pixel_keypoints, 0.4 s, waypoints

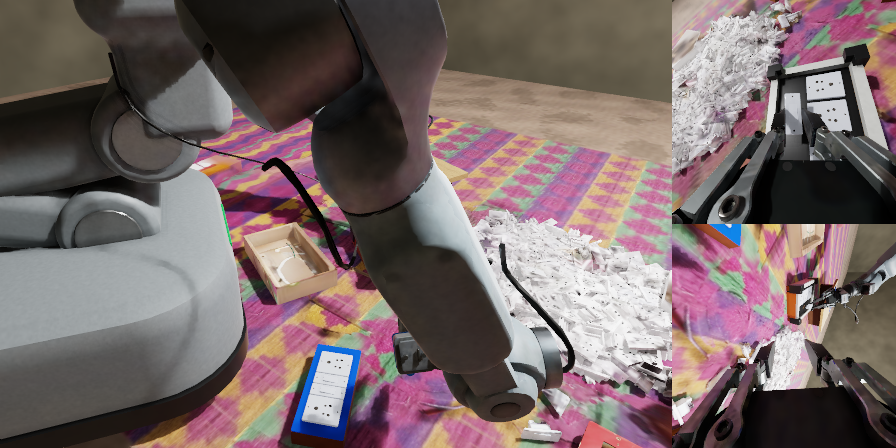R 177 138 730, 10 0 100, -14 -99 1, 44. L 166 13 1106, 41 90 -17, -91 39 -10, 22. Camera 663, 0 -86 -51

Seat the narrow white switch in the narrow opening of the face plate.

R621651500611657500606595500 L549446501566512501574508499
